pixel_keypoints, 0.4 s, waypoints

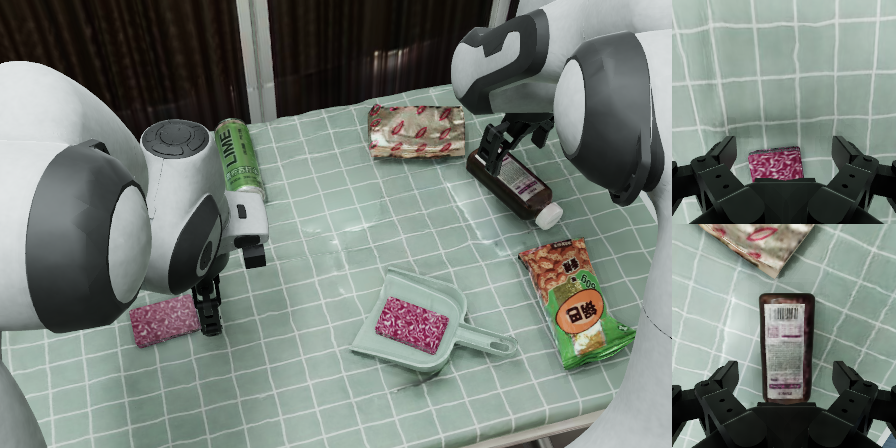R 264 -100 1230, 0 59 81, 80 -48 35, 85. L -172 105 1130, -2 59 80, 21 79 -58, 85. Camera 1019, 0 -59 -81

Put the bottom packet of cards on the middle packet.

R694312500651424499705374501 L316550494341673496325576494
